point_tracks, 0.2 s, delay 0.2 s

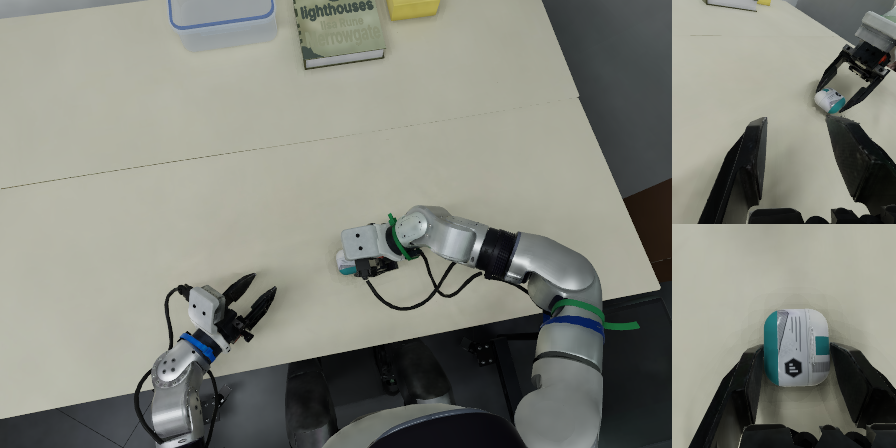R 34 62 754, -57 35 75, -21 -94 28, 46. L -119 98 684, 59 -65 47, 80 40 -45, 40. Camera 762, 1 -27 -96
0: (402.2, 237.1, 0.665)
1: (359.9, 277.8, 0.745)
2: (351.6, 241.9, 0.764)
10: (205.2, 345.1, 0.627)
11: (274.7, 294.8, 0.670)
12: (247.5, 277.2, 0.697)

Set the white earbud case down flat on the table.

0: (401.6, 239.4, 0.675)
1: (359.8, 277.2, 0.757)
2: (352.4, 245.4, 0.773)
10: (205.2, 345.0, 0.627)
11: (274.8, 294.7, 0.670)
12: (247.5, 277.0, 0.697)
